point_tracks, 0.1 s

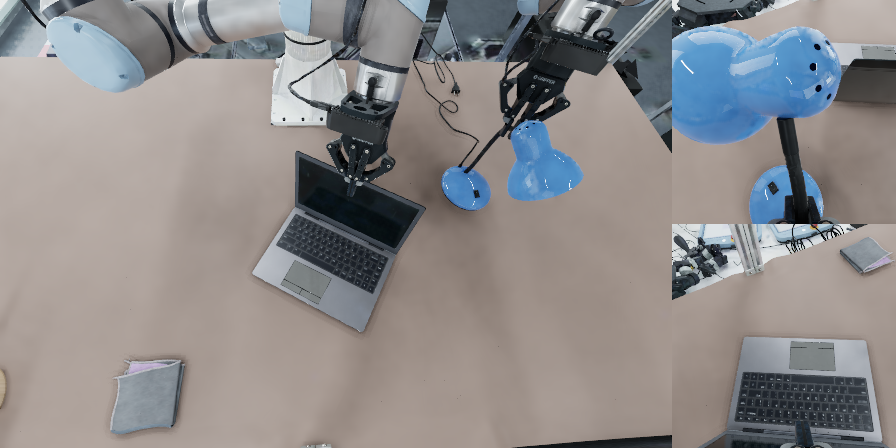R 31 -68 546, -18 77 61, -92 -35 18, 0. L 361 -194 586, -21 73 65, -92 -37 13, 13. Camera 704, 5 -42 -91
0: (367.2, 129.0, 0.472)
1: (356.7, 191.0, 0.544)
2: (347.2, 187.6, 0.547)
10: (549.4, 68.7, 0.508)
11: (501.1, 128.7, 0.588)
12: (517.0, 134.0, 0.584)

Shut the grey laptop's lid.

0: (402.4, 95.2, 0.465)
1: (391.0, 163.6, 0.534)
2: (381.1, 160.6, 0.540)
10: (549.3, 68.8, 0.508)
11: (504.2, 129.9, 0.588)
12: (513.8, 133.0, 0.585)
